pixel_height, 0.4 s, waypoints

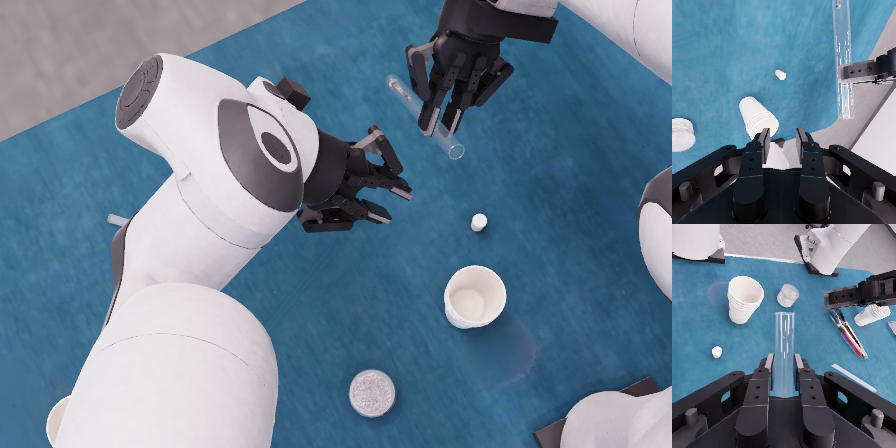R 120 891 385, -25 71 -66, -91 -41 -9, 19. L 56 870 281, 67 75 -5, 62 -52 58, 28. Camera 1112, 0 96 28, 100 0 0

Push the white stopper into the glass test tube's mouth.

R557079255485503462481 L432200195503502534507
